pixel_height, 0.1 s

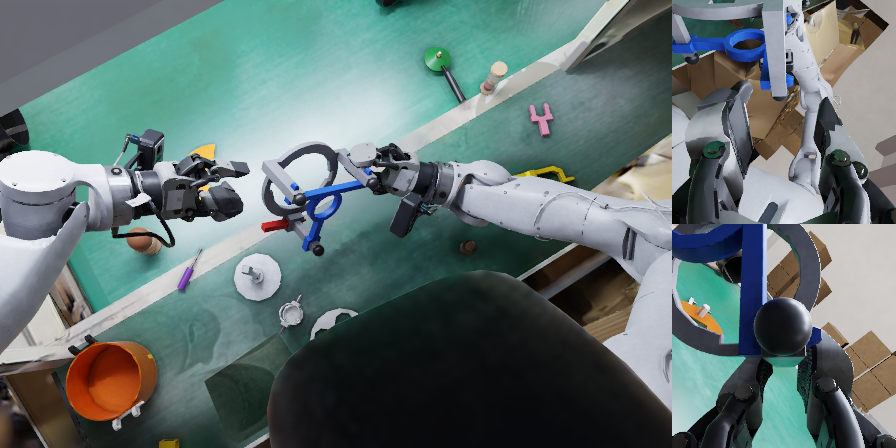R 25 839 273, -96 -23 15, 28 -73 63, 17. L -138 705 198, 82 51 24, 28 -74 61, 41. Camera 1037, 0 98 19, 100 0 0

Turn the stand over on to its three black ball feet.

R353161205503500503486 L243183330500500500502
